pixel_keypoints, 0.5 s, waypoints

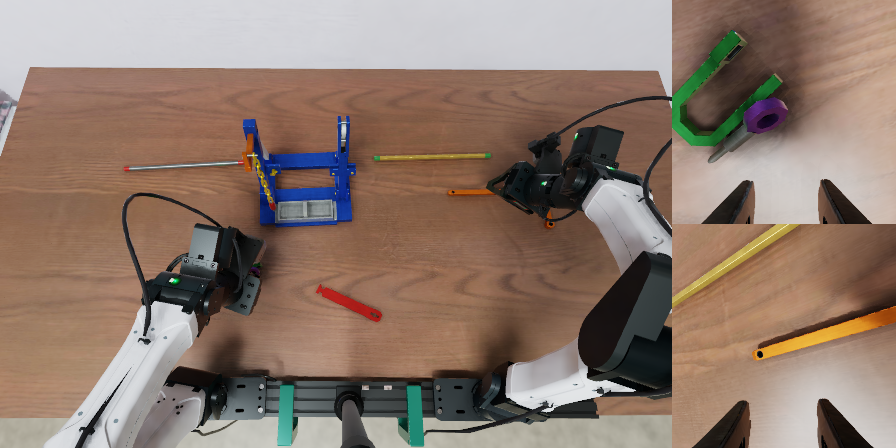R 326 -72 776, -36 -13 92, 82 42 38, 33. L -171 117 743, 14 10 99, 94 30 -16, 31. Camera 796, 1 -34 -94

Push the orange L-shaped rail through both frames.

R751499502698473515718477498 L382597503418597505396585502
